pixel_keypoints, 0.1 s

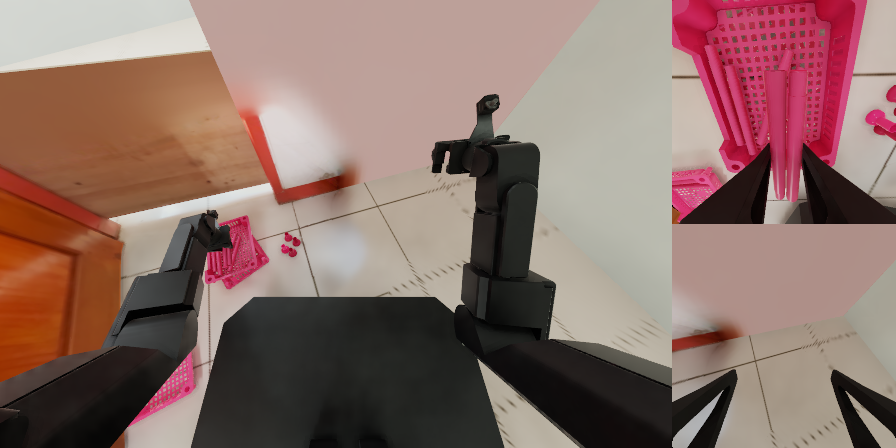R 297 -178 466, 9 -44 89, 99 -5 -12, 99. L -407 86 699, 0 49 87, 95 -27 15, 30. Base. Camera 770, 0 -50 -87

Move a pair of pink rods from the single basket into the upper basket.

R649403500594397500645390500 L376510515399529511389534513 B500500500
